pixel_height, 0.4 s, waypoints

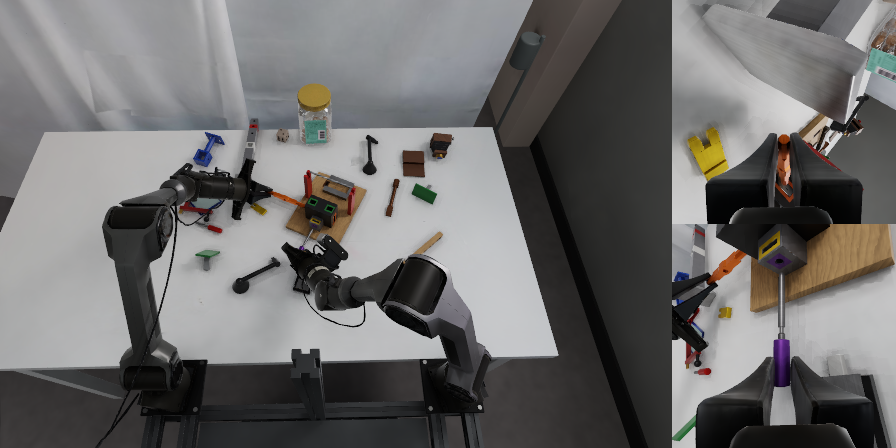R -79 914 437, -37 61 70, 62 72 -30, 12. L -182 914 629, 70 62 35, 30 -71 64, 9. Camera 951, 1 87 50, 100 -1 0

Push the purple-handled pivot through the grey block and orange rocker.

R300256037500500500488 L268193038501501500491
